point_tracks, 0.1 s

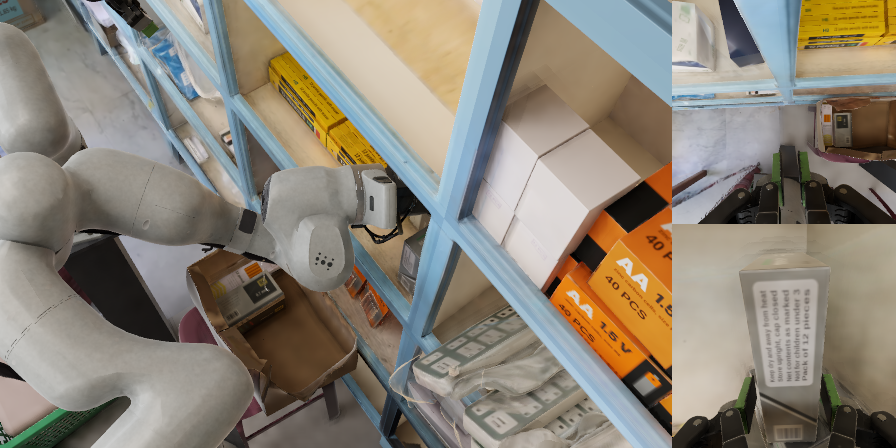R 234 -59 1037, 98 -8 19, 16 86 -48, 60. L -303 -320 1084, 31 27 91, 58 71 -40, 17. Camera 1050, 0 -49 -87
0: (414.0, 190.7, 1.014)
1: (482.2, 164.0, 1.056)
2: (496.4, 207.8, 1.017)
10: (99.1, -21.7, 0.975)
11: (151.4, 30.3, 1.077)
12: (140.8, 16.8, 1.091)

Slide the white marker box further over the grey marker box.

0: (413.5, 190.5, 1.012)
1: (482.0, 163.7, 1.054)
2: (496.2, 207.5, 1.014)
10: (99.0, -21.6, 0.975)
11: (151.5, 30.4, 1.077)
12: (140.8, 16.7, 1.091)
